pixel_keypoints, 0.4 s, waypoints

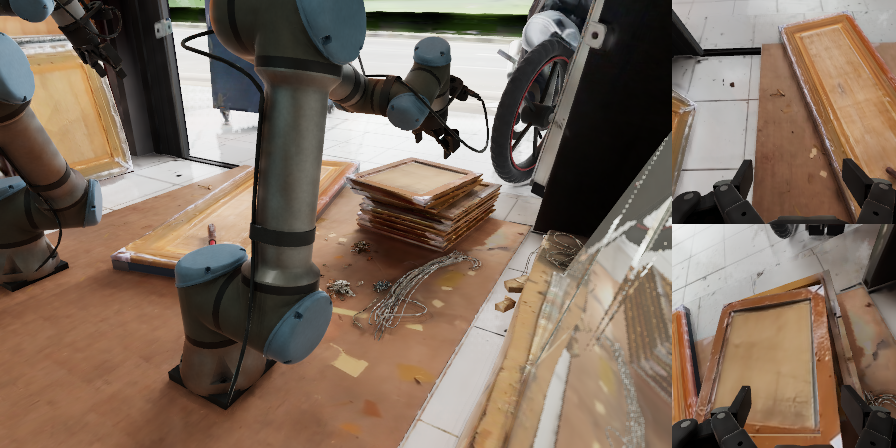R 253 -196 1174, 21 50 84, 70 53 -48, 87. L -633 -419 1281, 27 61 75, 85 22 -48, 87. Camera 575, 0 -91 -41

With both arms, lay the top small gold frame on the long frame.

R611373528595399526626430529
